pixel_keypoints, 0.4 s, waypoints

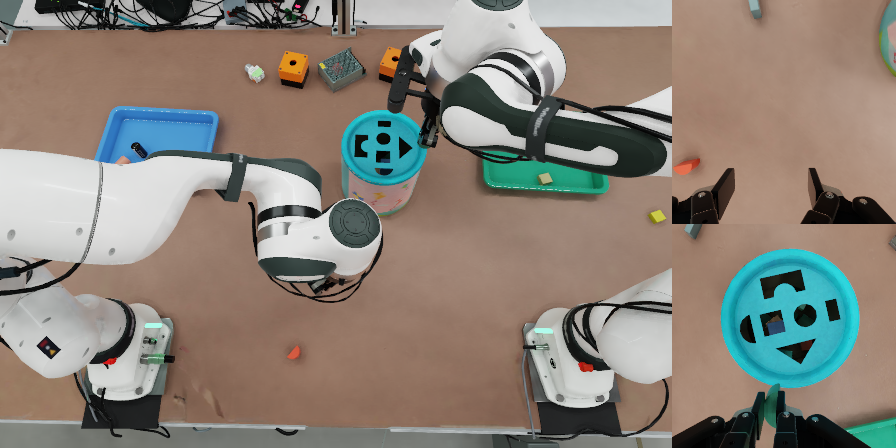R 184 -181 836, -5 30 95, 27 -91 30, 15. L 5 114 861, -5 32 95, 80 -55 23, 68. Camera 1024, -2 -36 -93

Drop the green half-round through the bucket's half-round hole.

R565344538552400532551388528 L481623498493612499467653499
